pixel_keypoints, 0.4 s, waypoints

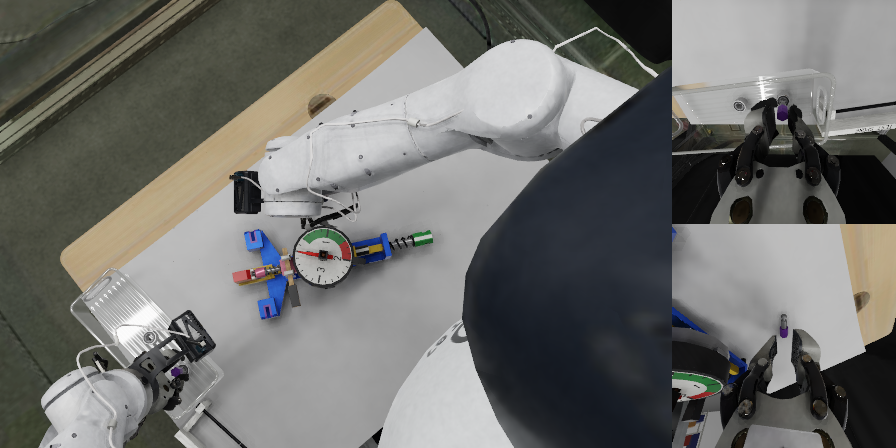R -32 -66 1058, 9 -2 100, -1 -100 -2, 20. L -258 239 992, 18 2 98, 63 76 -13, 14. Camera 1082, 0 -18 -98

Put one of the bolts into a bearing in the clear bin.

R472438500482462500481423500 L307749512346729512338715510
